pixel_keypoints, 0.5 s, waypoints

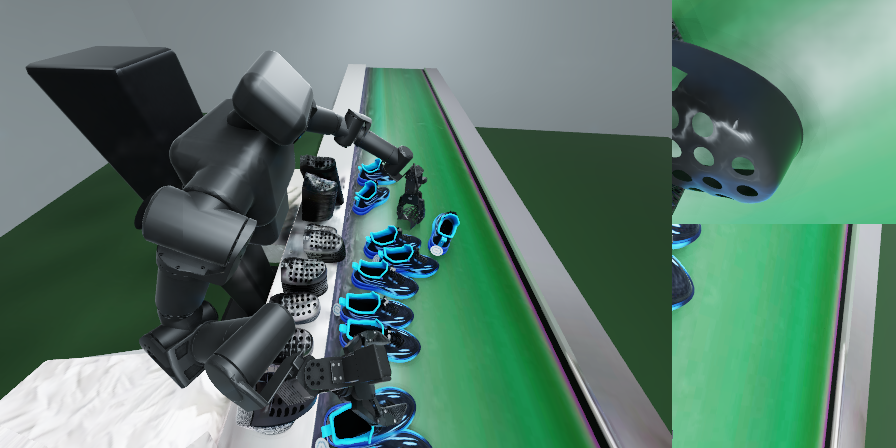R 140 328 474, 80 29 53, 13 77 -63, 108. L 362 -15 1065, 10 83 56, 81 26 -53, 81. Camera 782, 0 -66 -75

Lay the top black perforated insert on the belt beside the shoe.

L574465503581501507564494499
